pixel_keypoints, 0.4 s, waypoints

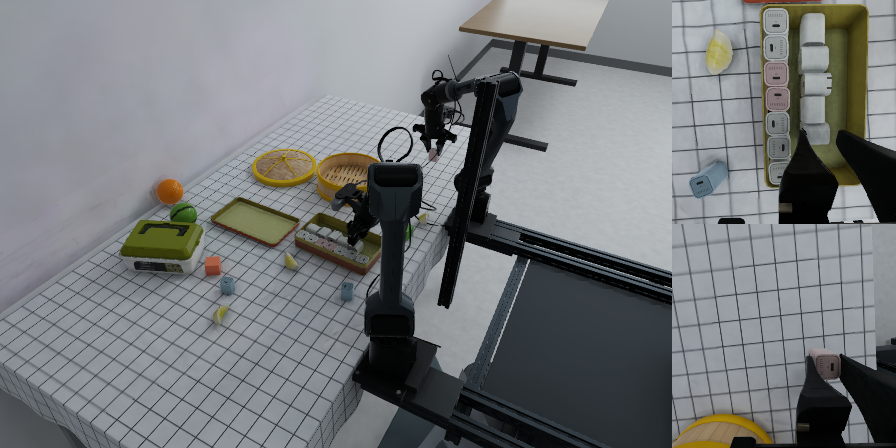R 323 -244 1610, 16 62 77, 83 34 -45, 29. L 53 31 1294, -30 63 72, 55 -50 67, 40. Camera 875, 1 -79 -61

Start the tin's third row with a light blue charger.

R583333478576374479588377485 L513452479506491482492512476
